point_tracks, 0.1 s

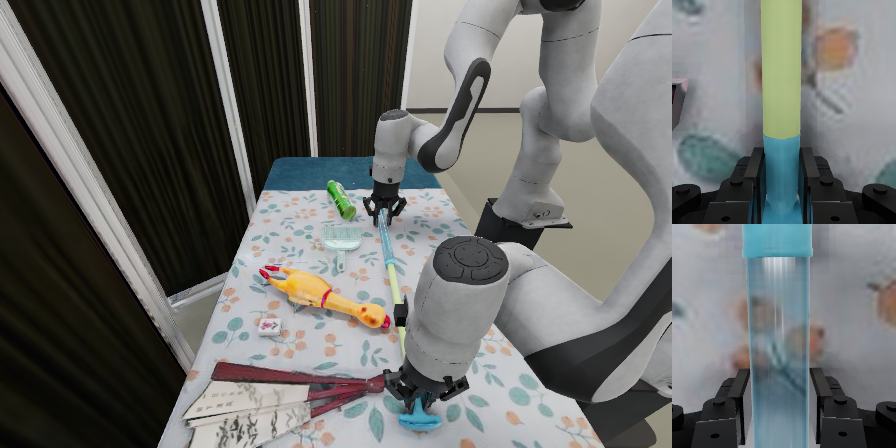R 147 -9 903, 0 81 59, 100 1 -1, 28. L 139 300 484, 0 81 59, 100 1 -2, 17. Camera 550, 0 -81 -59
0: (386.1, 187.8, 0.832)
1: (374.7, 221.0, 0.903)
2: (389.8, 221.1, 0.903)
10: (431.1, 363.2, 0.413)
11: (428.4, 400.1, 0.483)
12: (406.8, 399.7, 0.484)

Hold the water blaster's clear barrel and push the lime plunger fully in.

0: (386.0, 187.7, 0.832)
1: (379.0, 221.0, 0.903)
2: (385.4, 221.0, 0.903)
10: (431.2, 363.1, 0.413)
11: (423.5, 400.0, 0.483)
12: (411.7, 399.8, 0.484)
